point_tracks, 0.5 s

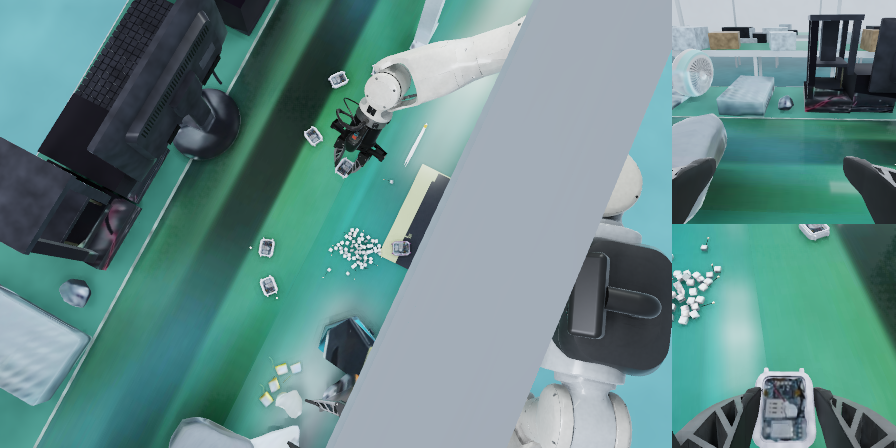R 24 -144 1304, -37 63 68, -82 -57 9, 34. L -63 392 1033, -88 -35 32, 41 -90 14, 82. Camera 1336, 0 -15 -99
0: (365.7, 128.9, 1.222)
1: (354.9, 171.8, 1.301)
2: (336.9, 159.4, 1.306)
10: (358.6, 454.6, 0.995)
11: (314.7, 399.7, 1.040)
12: (292.8, 449.6, 1.026)

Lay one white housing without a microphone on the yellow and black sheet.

0: (374.4, 128.5, 1.224)
1: (359.4, 168.0, 1.305)
2: (352.4, 163.9, 1.307)
